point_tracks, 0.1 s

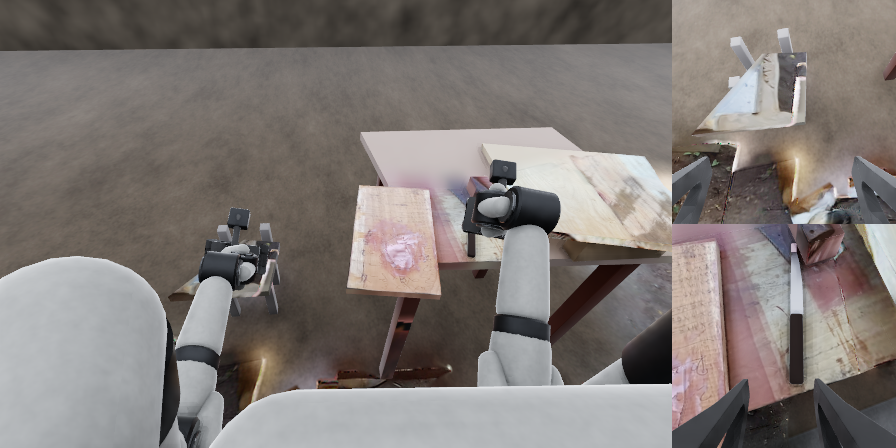R 308 -6 705, 17 5 98, 97 19 -17, 41. L -232 72 809, -13 -3 99, 98 12 13, 89. Base. Camera 629, 1 -70 -72
0: (499.1, 217.0, 0.587)
1: (466.2, 218.3, 0.710)
2: (496.3, 223.8, 0.699)
10: (231.7, 260.7, 0.690)
11: (263.5, 256.0, 0.816)
12: (217.8, 251.1, 0.802)
base: (0.000, 0.000, 0.000)

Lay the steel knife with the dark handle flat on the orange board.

0: (499.3, 217.4, 0.592)
1: (466.3, 219.2, 0.716)
2: (496.4, 224.9, 0.705)
10: (231.8, 260.5, 0.690)
11: (263.5, 256.0, 0.816)
12: (217.7, 251.0, 0.802)
